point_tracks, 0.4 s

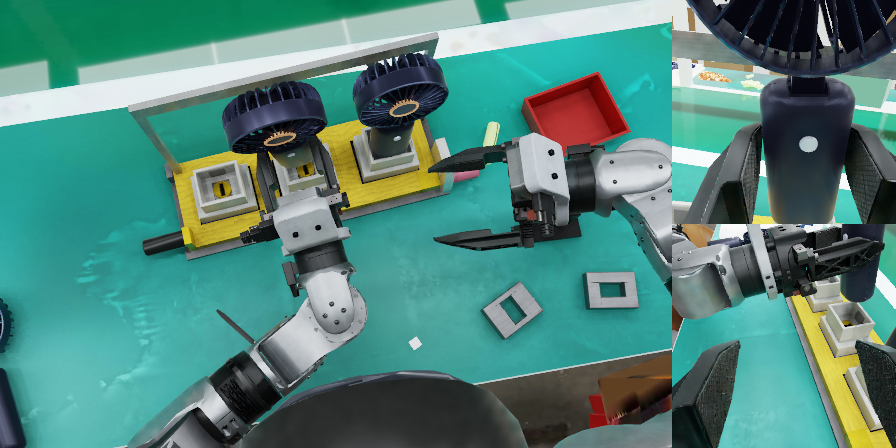R 101 -18 598, -96 11 27, -4 -96 26, 63. L -47 -83 613, -28 -95 11, 96 -29 -3, 40. Camera 731, 0 -25 -97
0: (578.5, 188.5, 0.566)
1: (447.1, 247.8, 0.588)
2: (439.6, 163.2, 0.609)
10: (321.8, 257.7, 0.600)
11: (316.7, 129.2, 0.613)
12: (257.2, 147.4, 0.614)

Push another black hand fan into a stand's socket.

0: (579.9, 187.9, 0.566)
1: (448.4, 248.0, 0.584)
2: (440.5, 161.9, 0.607)
10: (329.8, 261.9, 0.602)
11: (307.3, 138.5, 0.612)
12: (287.4, 144.2, 0.613)
